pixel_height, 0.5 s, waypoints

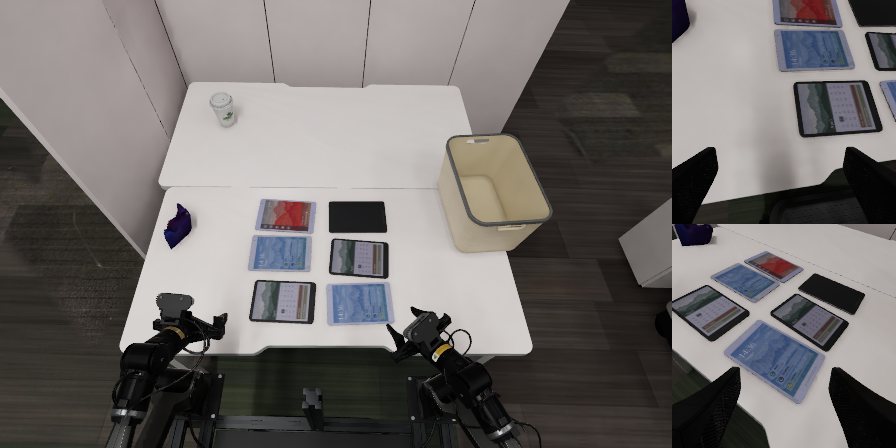R 181 890 295, -45 52 73, 83 -5 55, 67. L -302 894 304, 16 75 64, 99 -10 -14, 98. Camera 1096, 2 84 54, 100 -2 0

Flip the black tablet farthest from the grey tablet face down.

R376308161497487496477 L223305157481505498497
